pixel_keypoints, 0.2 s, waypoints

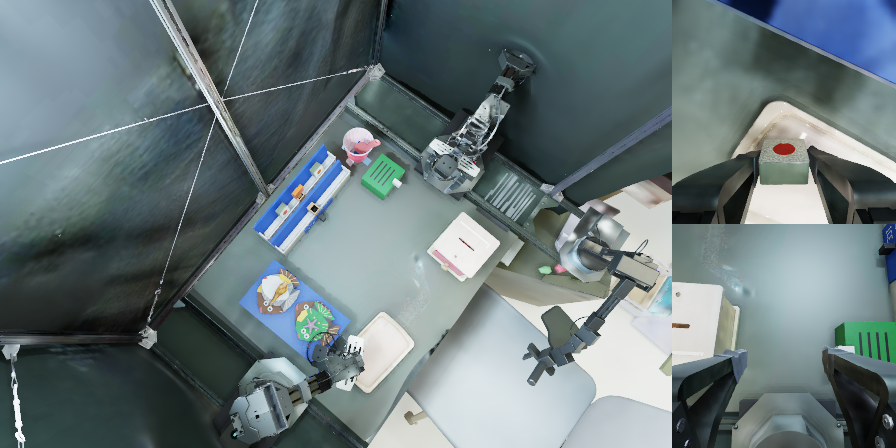R 292 -119 1341, -34 62 70, -78 -60 16, 61. L 50 426 1431, 2 22 97, 27 -94 21, 37. Camera 1511, -1 -22 -97

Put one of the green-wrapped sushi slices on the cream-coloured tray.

R622393500 L517709501517694500514717501
